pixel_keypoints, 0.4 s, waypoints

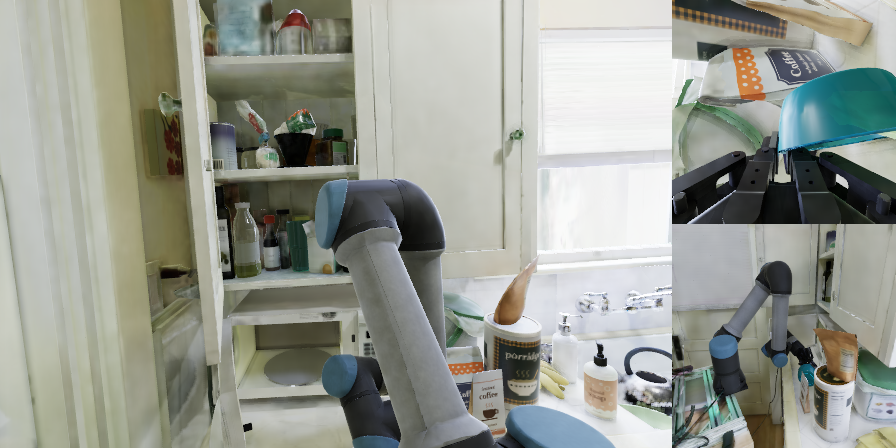R 207 384 808, 71 32 63, -23 95 -22, 7. Camera 575, -4 -100 -8

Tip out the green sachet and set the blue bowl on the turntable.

R538741534566731535570742528
